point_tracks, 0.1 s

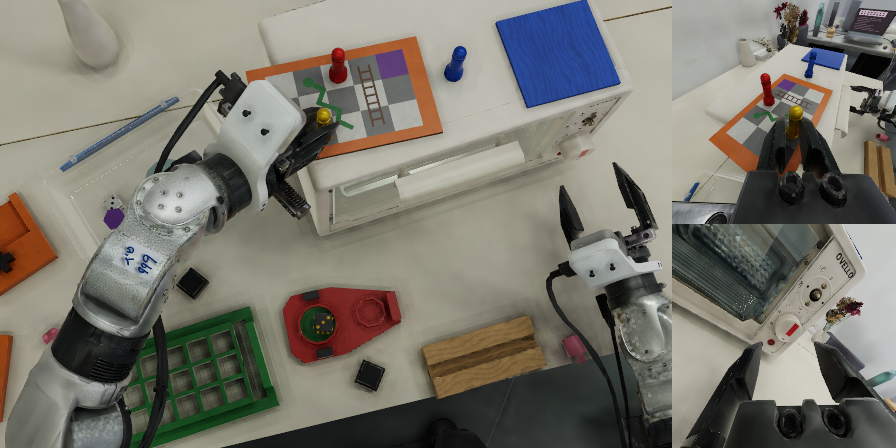R 267 -40 784, -26 -93 27, 74 -37 -56, 53. L -10 -87 653, 68 -50 54, 68 71 -20, 10. Camera 819, 0 -26 -97
0: (633.9, 295.5, 0.752)
1: (559.9, 199.5, 0.805)
2: (624.9, 171.6, 0.764)
10: (218.9, 188.7, 0.588)
11: (336.1, 135.4, 0.650)
12: (312.8, 111.7, 0.656)

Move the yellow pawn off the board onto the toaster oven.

0: (629.4, 277.9, 0.751)
1: (555.2, 183.1, 0.804)
2: (620.7, 153.9, 0.762)
10: (218.9, 183.3, 0.575)
11: (334.4, 125.6, 0.638)
12: (318.5, 109.6, 0.642)
